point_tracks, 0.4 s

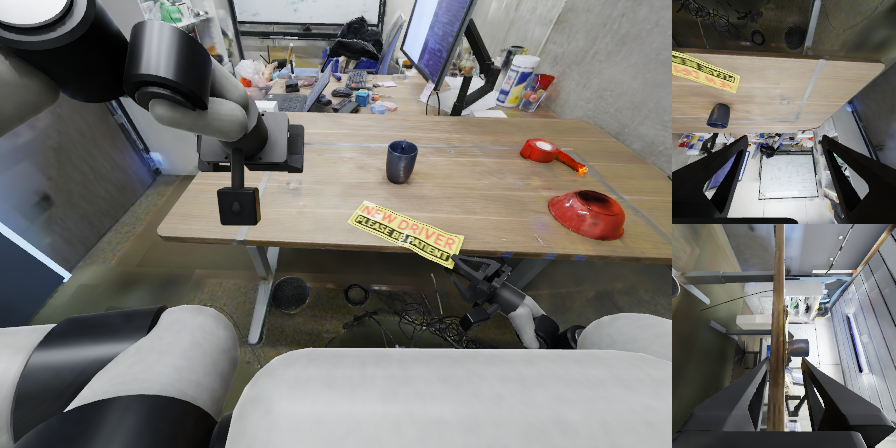R 261 90 567, -69 -52 50, 1 -70 -72, 40. L -113 -91 397, -3 17 99, -100 -1 -3, 89. Camera 472, 1 -69 -72
0: (509.0, 300.9, 0.507)
1: (449.1, 272.1, 0.589)
2: (458.2, 256.4, 0.546)
10: (235.8, 122.1, 0.279)
11: (228.1, 164.9, 0.395)
12: (298.7, 165.9, 0.398)

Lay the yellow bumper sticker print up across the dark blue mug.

0: (506.6, 297.5, 0.511)
1: (447.2, 269.2, 0.591)
2: (456.4, 253.5, 0.548)
10: (236.0, 122.0, 0.279)
11: (228.3, 164.8, 0.395)
12: (298.9, 165.9, 0.398)
